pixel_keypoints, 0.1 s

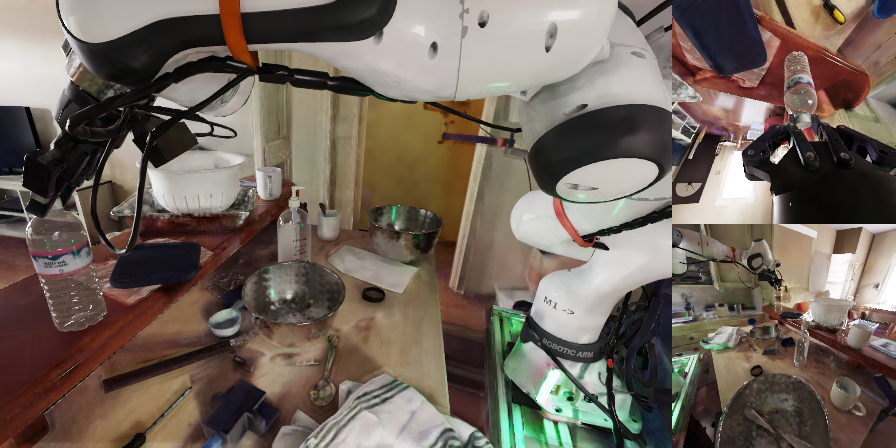R -377 -28 425, -62 75 23, 12 38 -92, 33. Camera 505, 4 -93 -38

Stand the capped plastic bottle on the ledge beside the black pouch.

R258363506221469471211476543
